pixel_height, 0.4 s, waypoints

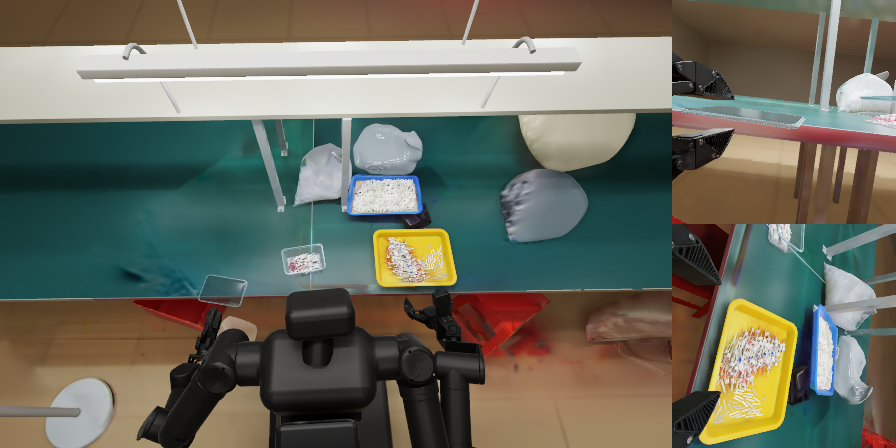R 296 1210 385, -20 60 77, 97 0 26, 108. L -486 1402 368, 8 9 99, 11 99 -10, 36. Camera 1414, 0 88 48, 100 0 0

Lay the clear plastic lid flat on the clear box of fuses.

L218308003509508509499
